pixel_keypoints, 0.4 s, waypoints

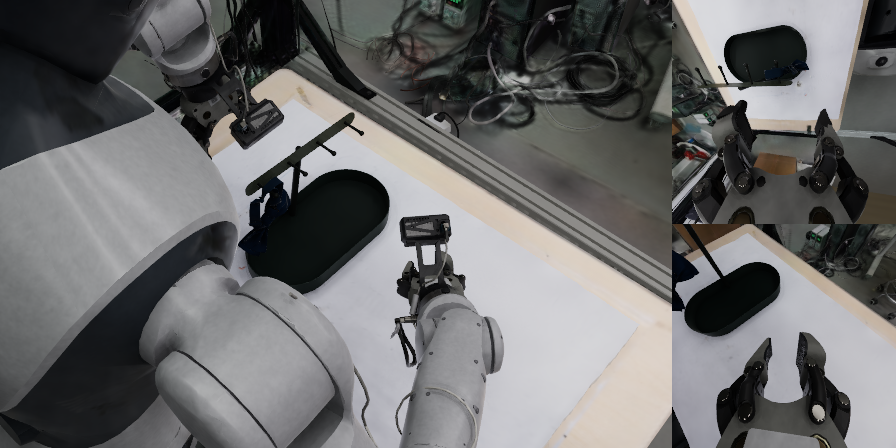R 134 66 1283, -9 -38 92, 99 -8 6, 35. L -152 -116 1232, 26 61 75, -74 62 -25, 84. Camera 1186, 0 -61 -79

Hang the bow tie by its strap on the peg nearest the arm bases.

R603618500568567500606561500 L366290498368413498425346498
